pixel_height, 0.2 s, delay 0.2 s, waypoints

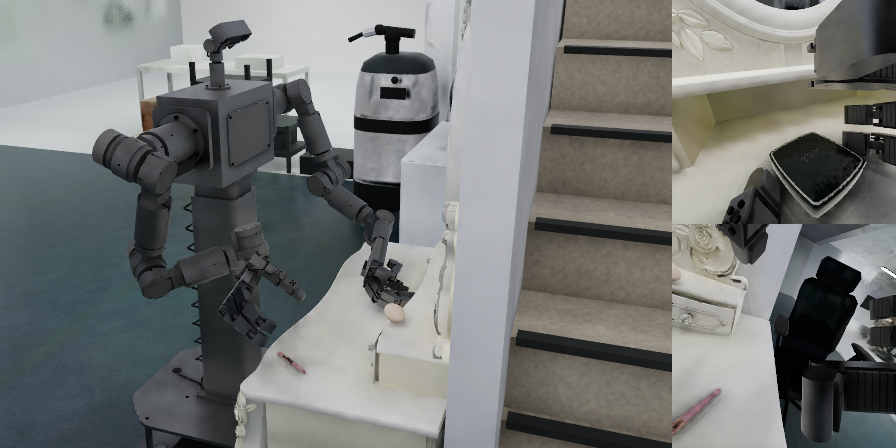R -117 706 1373, 89 34 -31, 41 -29 86, 124, tips -60 -28 152, -103 -170 146, -79 -190 142, -6 -90 64. L 188 863 1806, 82 56 -10, -3 -14 -99, 80, tips -55 68 137, -76 159 130, -53 184 130, -11 105 33. Camera 892, 0 34 94, 100 0 0

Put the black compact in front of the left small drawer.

R282314186500500500500m500500500 L403290039499500499503t497499501i500500500r500500500
